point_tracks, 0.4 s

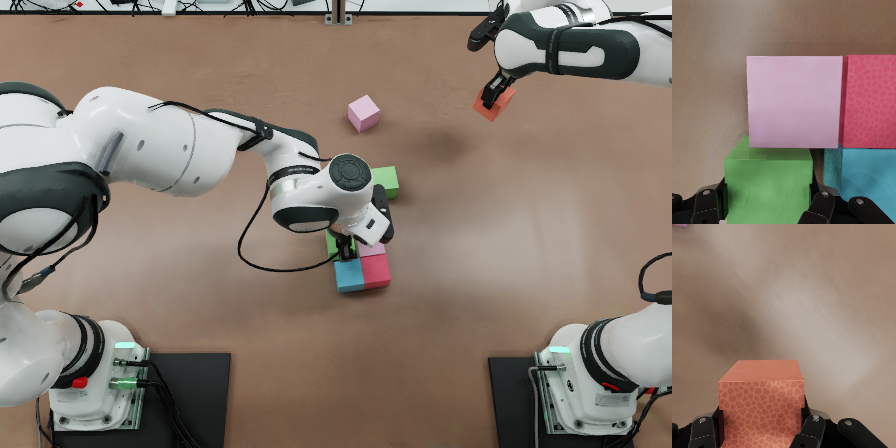R 370 -294 1017, 0 36 93, 69 -67 26, 57. L 12 43 1035, -2 37 93, 14 92 -36, 59. Camera 1022, 0 -36 -93
0: (515.0, 60.6, 0.905)
1: (485.4, 107.3, 1.007)
2: (505.2, 87.4, 1.027)
10: (343.2, 223.5, 0.923)
11: (343.7, 258.1, 1.021)
12: (338.7, 226.9, 1.049)

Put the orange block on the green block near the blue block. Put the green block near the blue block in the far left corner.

0: (515.0, 60.6, 0.905)
1: (490.6, 102.0, 1.012)
2: (500.1, 92.6, 1.022)
10: (344.4, 223.8, 0.925)
11: (344.7, 250.0, 1.030)
12: (342.2, 234.9, 1.044)
